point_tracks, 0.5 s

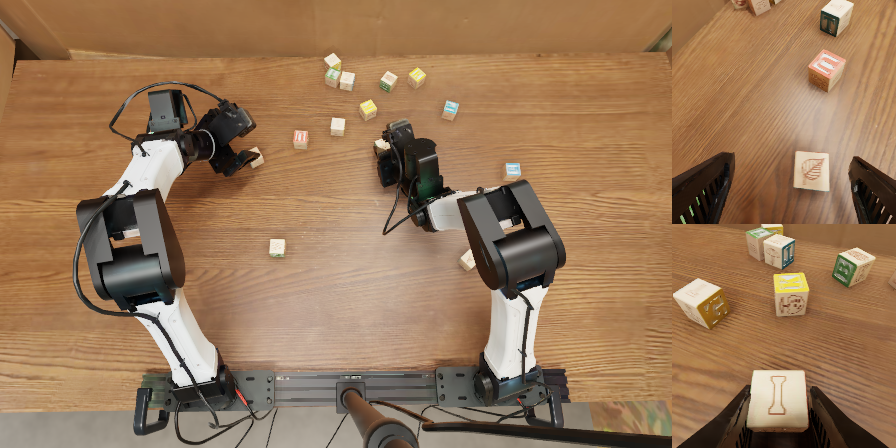R 109 -170 979, -34 -60 73, 92 -36 13, 35. L -192 -175 923, 56 -23 80, 55 82 -14, 71. Camera 893, 0 -32 -95
0: (409.5, 175.6, 0.892)
1: (373.6, 152.2, 0.976)
2: (396.0, 143.7, 0.983)
10: (199.2, 146.3, 0.828)
11: (256.4, 158.4, 0.917)
12: (233.8, 124.0, 0.930)

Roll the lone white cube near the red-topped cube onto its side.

0: (410.3, 170.5, 0.872)
1: (375.2, 144.0, 0.952)
2: (393.6, 136.8, 0.957)
10: (229.6, 161.2, 0.801)
11: (268.9, 142.6, 0.903)
12: (225.4, 132.0, 0.900)
